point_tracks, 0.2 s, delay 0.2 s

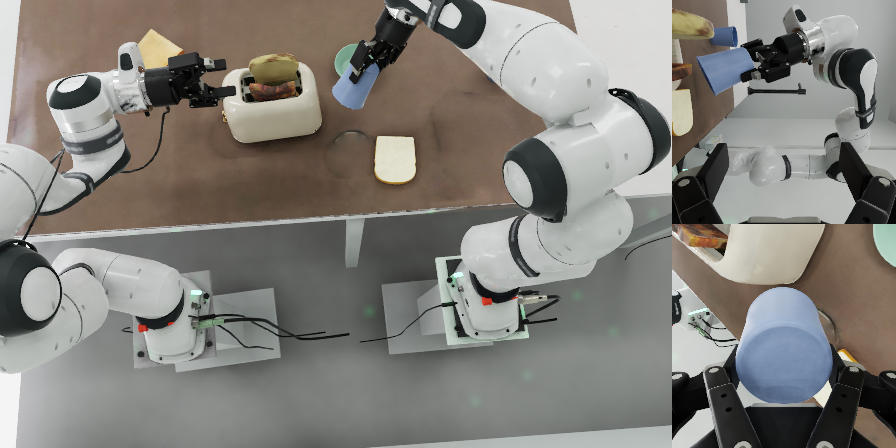R 62 -330 1075, -43 55 71, 67 -33 66, 69. L -209 -293 958, 99 -14 4, -1 -28 -96, 88. Camera 1145, -1 -27 -96
0: (391.0, 32.9, 0.990)
1: (350.7, 80.1, 1.046)
2: (375.7, 75.1, 1.105)
10: (171.9, 85.9, 0.954)
11: (225.7, 61.7, 0.906)
12: (237.3, 92.5, 1.010)

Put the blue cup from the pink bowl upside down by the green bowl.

0: (370.6, 48.0, 1.032)
1: (352.0, 91.4, 1.127)
2: (365.4, 81.6, 1.148)
10: (172.7, 87.2, 0.957)
11: (226.2, 63.0, 0.909)
12: (237.9, 93.7, 1.013)
